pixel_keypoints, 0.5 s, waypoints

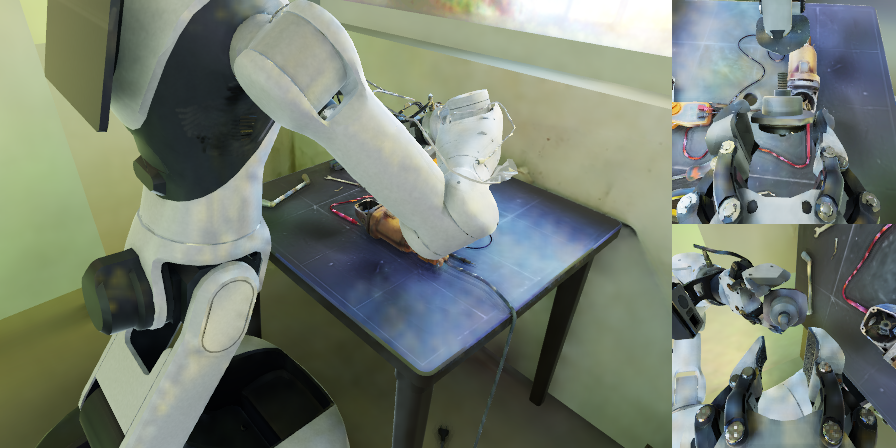R 107 -193 1084, -62 1 79, 29 93 21, 40. L 53 -197 1144, 62 73 -27, -71 39 -59, 59. Camera 649, 0 -84 -55

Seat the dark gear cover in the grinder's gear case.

R582364507539357506547398507 L491332500516384511527377490
